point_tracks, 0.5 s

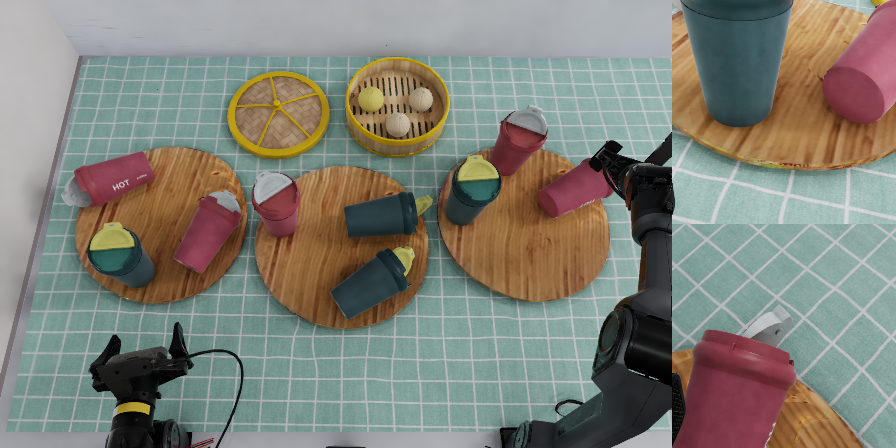R 522 -82 902, 43 -15 89, 71 67 -23, 99. L -317 190 863, -13 -68 72, 98 -19 0, 100. Camera 969, -1 -39 -92
0: (640.3, 182.3, 0.796)
1: (605.9, 155.4, 0.916)
2: (663.1, 199.2, 0.888)
10: (135.9, 404.3, 0.776)
11: (181.7, 330.7, 0.863)
12: (111.6, 344.4, 0.863)

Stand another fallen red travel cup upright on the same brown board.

0: (640.7, 172.7, 0.815)
1: (591.6, 159.2, 0.943)
2: (635.4, 211.4, 0.922)
10: (135.9, 404.2, 0.776)
11: (181.7, 330.6, 0.863)
12: (111.6, 344.4, 0.863)
